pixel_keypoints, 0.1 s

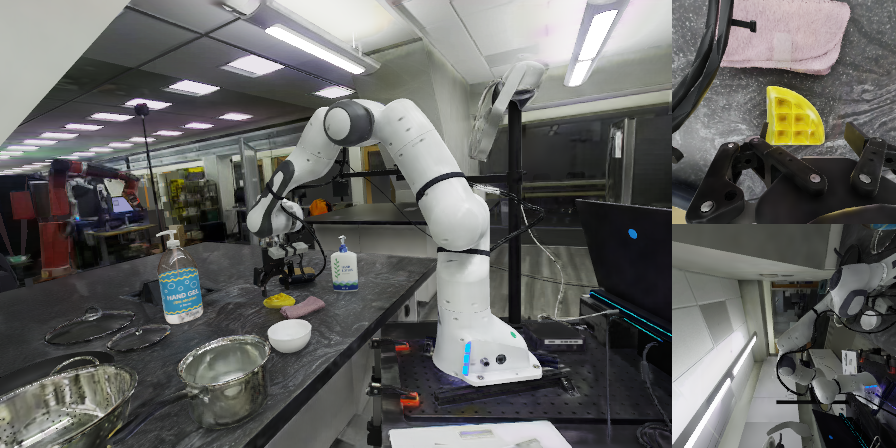R -207 240 1134, 6 99 13, -73 13 -67, 89. Camera 443, -8 -99 -15

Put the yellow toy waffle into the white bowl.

R439550505454594503430606510
